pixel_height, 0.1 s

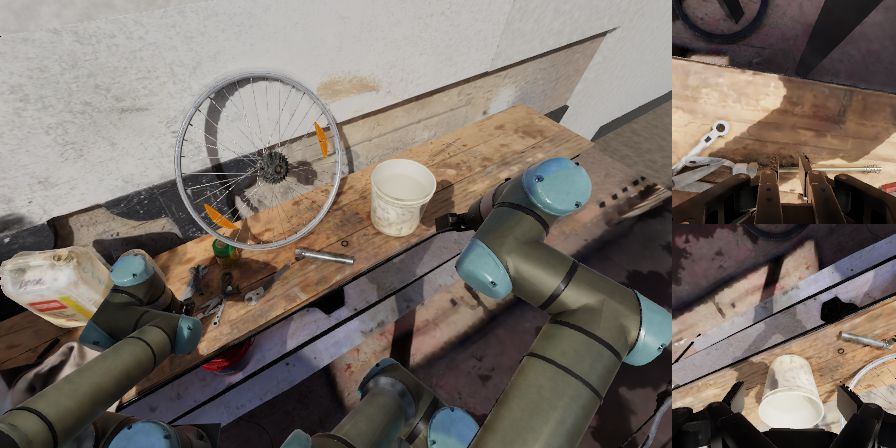R 285 560 452, -1 88 48, -100 2 -5, 87. L -440 931 375, 0 100 0, -76 0 -64, 23. Camera 980, 1 77 63, 100 -1 0

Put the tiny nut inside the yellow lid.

L184330024500500500501
